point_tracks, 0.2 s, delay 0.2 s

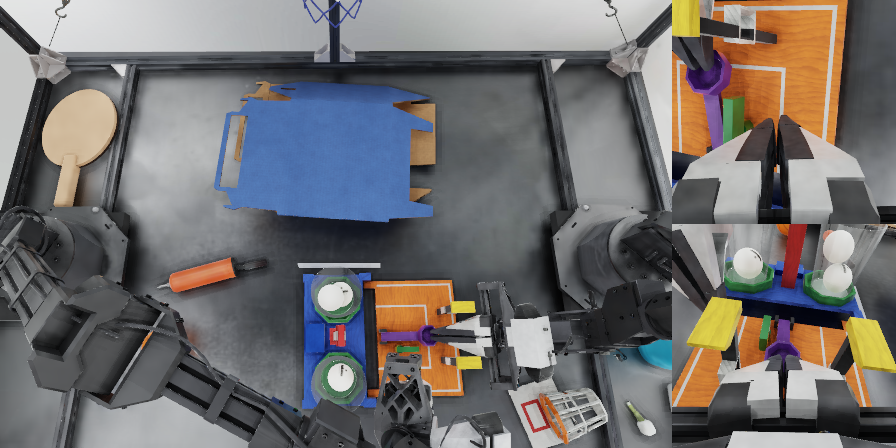R 161 174 619, -89 14 43, -8 -98 16, 0. L 119 235 586, 32 -11 94, 8 99 9, 0. Camera 688, -1 -29 -96
0: (521.9, 333.0, 0.567)
1: (439.0, 341.3, 0.617)
2: (437.5, 328.2, 0.620)
10: (403.4, 431.1, 0.473)
11: (416.8, 388.3, 0.587)
12: (415.9, 375.5, 0.585)

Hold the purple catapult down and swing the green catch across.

0: (513.7, 333.1, 0.592)
1: (434.9, 341.1, 0.643)
2: (433.0, 328.8, 0.644)
10: (401.7, 419.9, 0.495)
11: (414.5, 380.5, 0.609)
12: (413.6, 368.1, 0.607)
